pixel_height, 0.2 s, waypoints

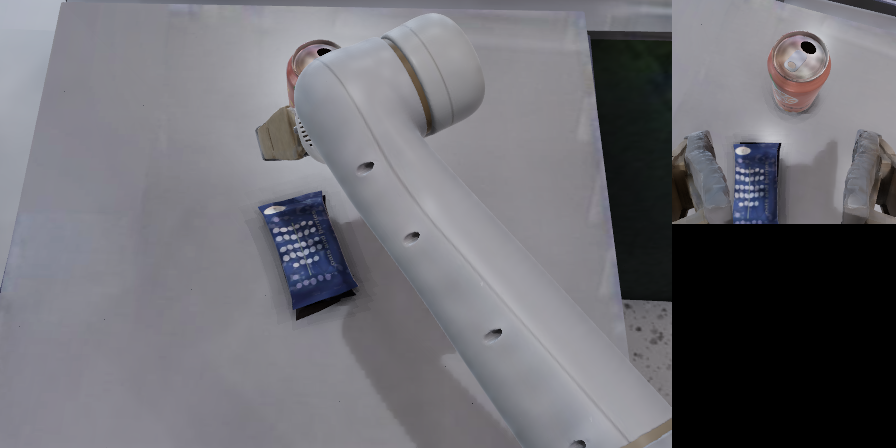R -7 805 597, -16 84 52, 96 0 29, 114. Camera 926, 0 85 52, 100 0 0

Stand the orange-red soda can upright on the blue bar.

R340081143512501503501
